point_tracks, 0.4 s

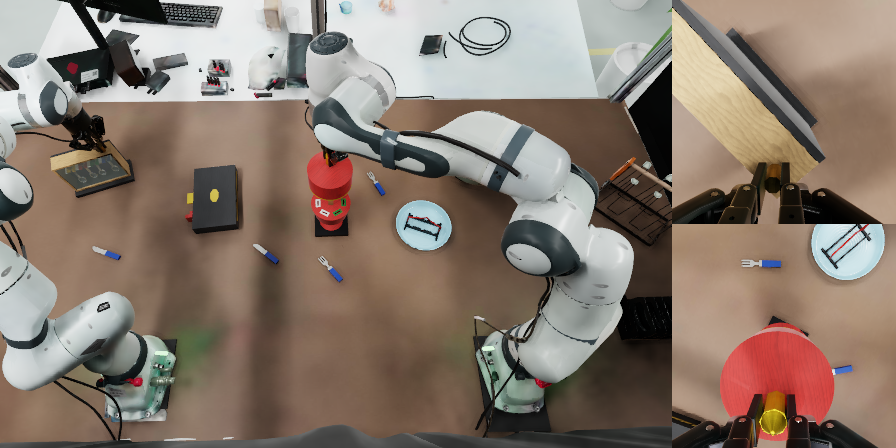R -16 -170 1010, 0 44 90, 50 78 -38, 23. L -767 -250 1271, 0 44 90, 36 -84 41, 15. Camera 1208, 0 -44 -90
0: (329.0, 127.5, 0.902)
1: (325.8, 152.3, 1.018)
2: (334.0, 164.1, 1.002)
10: (78.0, 122.1, 1.163)
11: (103.0, 142.8, 1.278)
12: (96.5, 151.0, 1.263)

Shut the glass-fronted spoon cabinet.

0: (329.1, 127.5, 0.902)
1: (328.0, 155.3, 1.014)
2: (331.9, 160.9, 1.006)
10: (78.8, 122.2, 1.164)
11: (106.1, 139.9, 1.285)
12: (94.9, 154.1, 1.260)
